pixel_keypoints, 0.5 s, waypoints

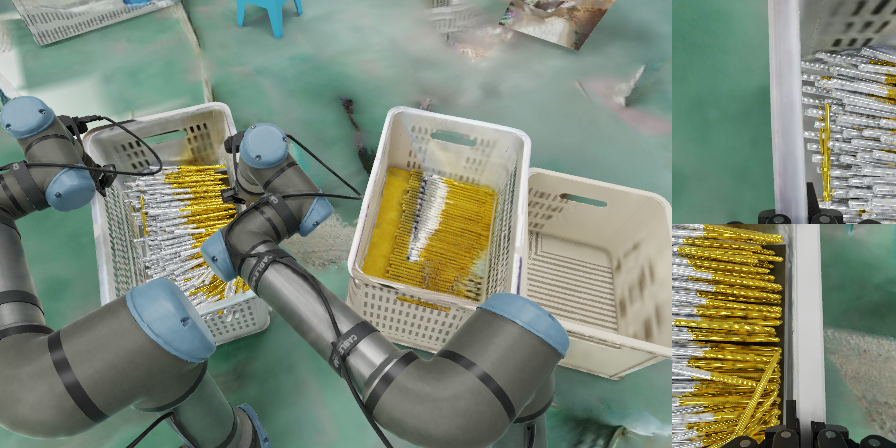R -191 -51 1053, -24 23 94, 94 -20 29, 9. L -534 -73 1067, -7 32 94, 94 -28 17, 9. Camera 1143, 3 -55 -84

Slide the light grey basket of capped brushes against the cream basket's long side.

R455444497447466503456466498 L295377549319413542311415546
